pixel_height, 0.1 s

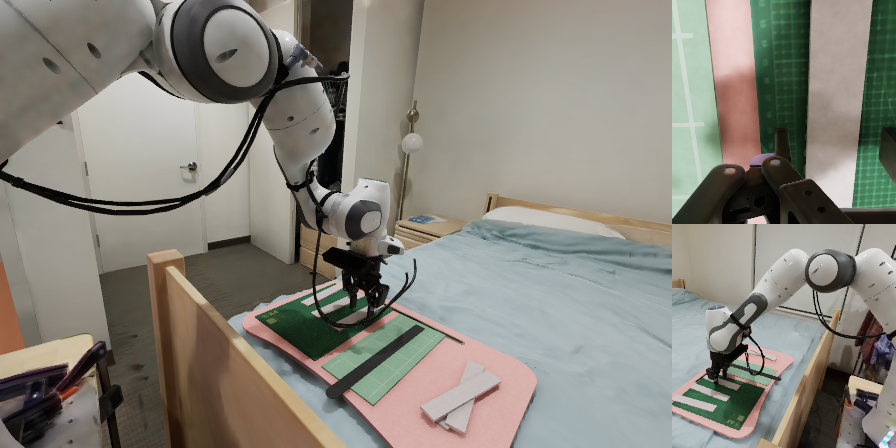R 95 416 701, 1 100 2, -71 -1 70, 55. Camera 458, 2 26 97, 100 -7 0

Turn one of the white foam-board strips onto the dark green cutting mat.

R361312035498500500501
